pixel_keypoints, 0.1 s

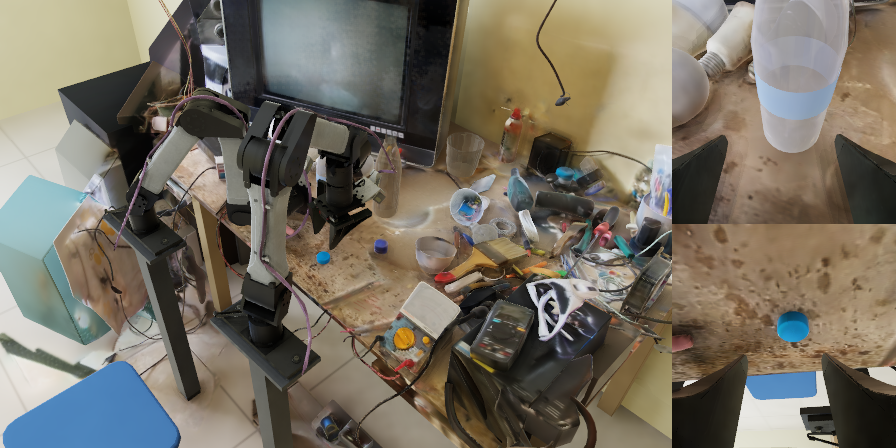R -21 27 1265, 1 75 66, 56 54 -62, 60. L -51 -82 1430, 54 -49 68, 84 34 -43, 86. Camera 894, 0 -77 -64

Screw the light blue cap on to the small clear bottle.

R489471507479517506500548502 L457483508503463504468440507
